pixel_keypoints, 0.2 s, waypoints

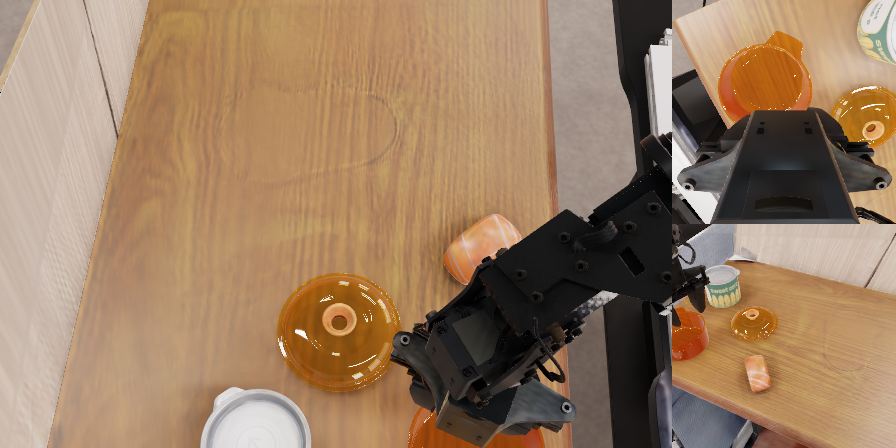R 78 104 495, -2 46 89, -91 -37 17, 33. Camera 566, -1 -45 -89

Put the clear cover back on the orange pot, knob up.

R614587530639737521544674527
